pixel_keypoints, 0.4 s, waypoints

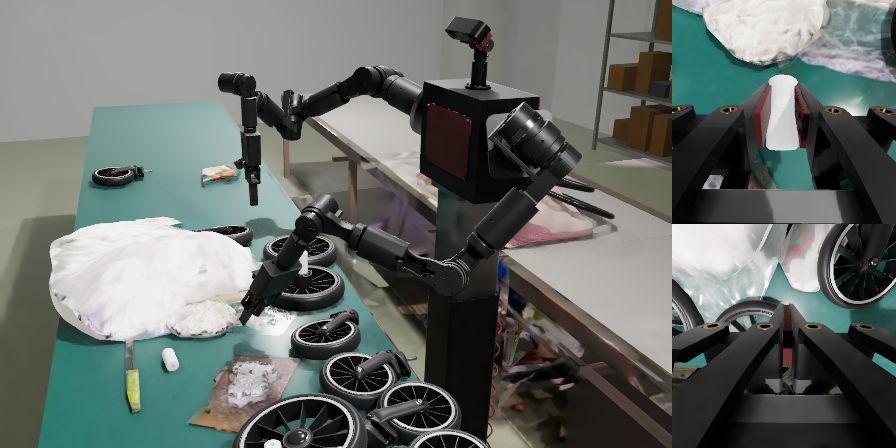R -256 -73 2264, 1 94 34, -34 -32 89, 0. L -215 230 1793, -43 63 64, 72 -19 67, 20. Camera 897, 0 -94 -34

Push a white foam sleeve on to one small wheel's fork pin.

L487562549481601548468600559
